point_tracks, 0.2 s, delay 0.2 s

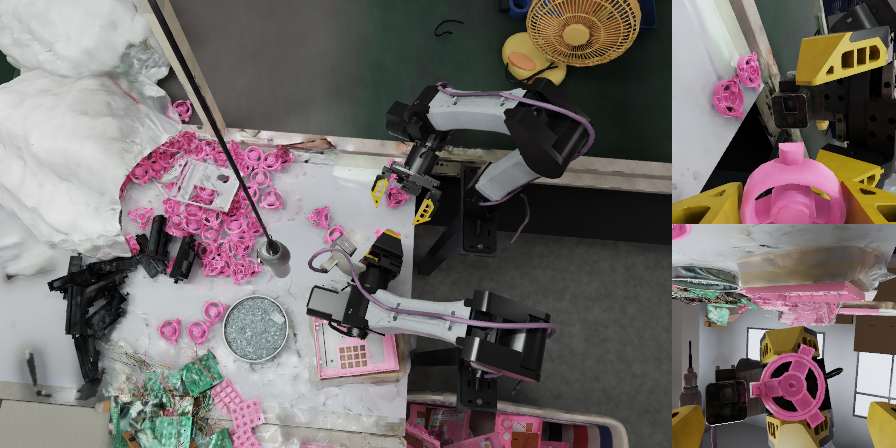R 123 -27 1004, -42 90 11, 90 43 -5, 77. L 96 32 985, 28 -79 55, 28 -48 -83, 45. Camera 1088, 0 -27 -96
0: (423.6, 156.1, 0.991)
1: (375.2, 200.3, 1.006)
2: (419.2, 221.1, 1.002)
10: (370.0, 292.9, 0.920)
11: (390.8, 232.7, 0.959)
12: (379.0, 247.5, 1.012)

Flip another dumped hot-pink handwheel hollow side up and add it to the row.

0: (413.3, 168.9, 0.994)
1: (367.8, 214.8, 0.982)
2: (413.4, 234.0, 0.987)
10: (374.3, 298.4, 0.921)
11: (391.5, 235.4, 0.945)
12: (385.1, 245.4, 0.995)
